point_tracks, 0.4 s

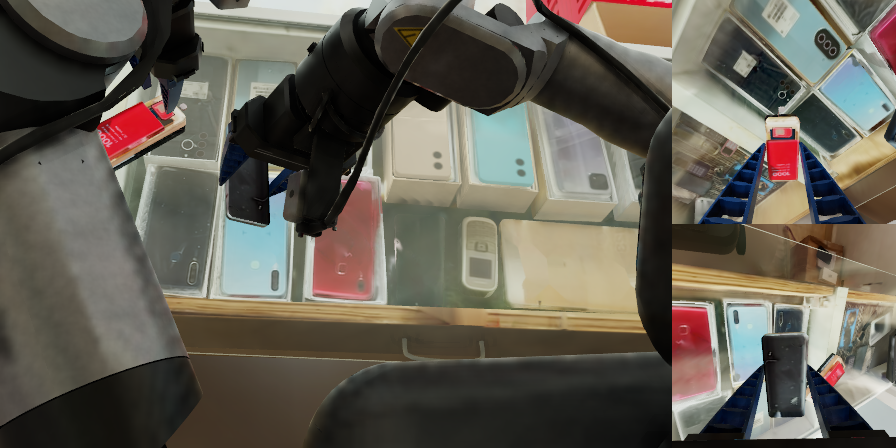R -88 -44 735, -56 45 70, -83 -22 -52, 48. L -195 -142 785, -12 50 86, 66 69 -31, 38. Camera 690, 12 -49 -86
0: (312.6, 115.7, 0.651)
1: (278.1, 189.2, 0.752)
2: (218.8, 172.2, 0.717)
10: (144.5, 9.2, 0.682)
11: (171.9, 109.9, 0.776)
12: (140.7, 76.0, 0.794)

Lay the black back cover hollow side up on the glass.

0: (274.8, 113.3, 0.650)
1: (259.6, 186.3, 0.755)
2: (206.6, 177.1, 0.732)
10: (144.0, 8.4, 0.682)
11: (171.6, 109.0, 0.776)
12: (140.5, 75.3, 0.793)
